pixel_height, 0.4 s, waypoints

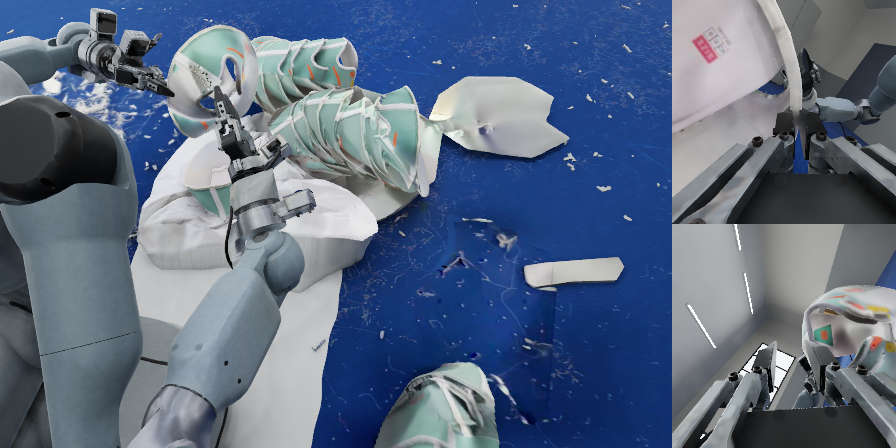R -187 467 606, -33 -40 86, 16 87 47, 32. L -301 516 678, 80 -5 -60, -54 -50 -68, 6. Camera 1053, 1 81 59, 100 -1 0

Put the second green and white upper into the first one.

R231119565498501500499 L171117449525506526494
